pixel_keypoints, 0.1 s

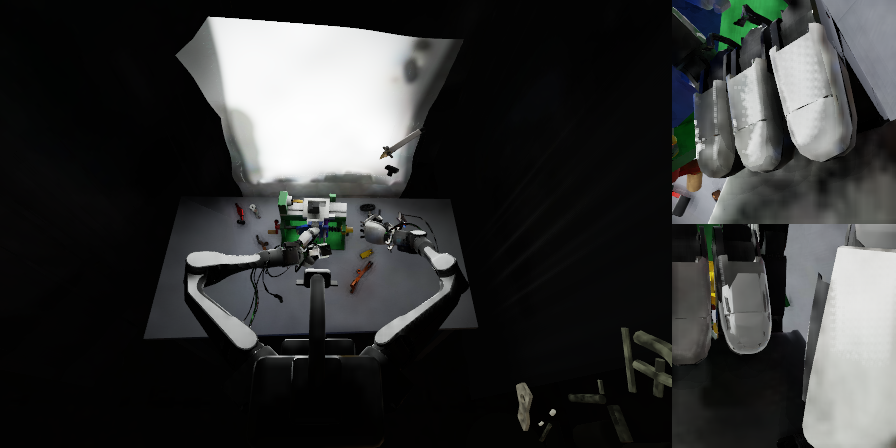R 177 2 1451, 10 5 99, 99 10 -10, 32, tips 39 103 69, 43 44 75, 26 76 4, 40 74 -8, 53 73 -26. L -76 32 1357, 3 -85 52, -2 52 86, 16, tips 37 -94 69, 36 -51 71, 20 -73 12, 33 -72 -2, 47 -71 -16. Camera 1301, 2 -51 -86

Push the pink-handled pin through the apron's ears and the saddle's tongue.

R543502513538504511547506512t500501500i500500500m500500500 L478555500480514495480511505t500500500i500500500
